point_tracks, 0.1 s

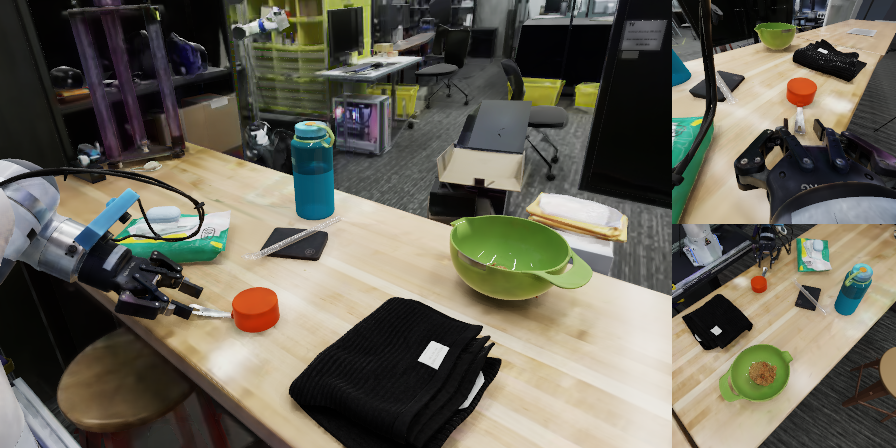R -235 125 742, 88 43 20, -2 47 -88, 50. Camera 473, -3 -89 -46
0: (118.0, 271.3, 0.718)
1: (196.9, 288.6, 0.773)
2: (183.7, 315.5, 0.711)

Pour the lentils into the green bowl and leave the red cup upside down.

0: (118.0, 270.9, 0.717)
1: (196.8, 288.4, 0.773)
2: (183.7, 315.3, 0.711)
